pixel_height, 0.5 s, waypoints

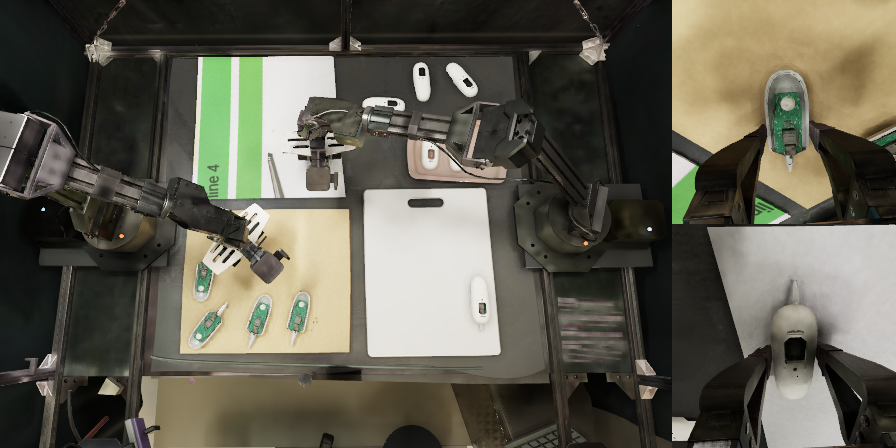R -37 966 375, 0 100 -1, -100 0 -3, 37. L -196 965 172, 0 100 0, -64 0 -77, 36. Camera 986, 0 98 22, 100 0 0

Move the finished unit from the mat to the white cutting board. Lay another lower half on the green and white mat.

R332162068500500500494 L243238066500504500495
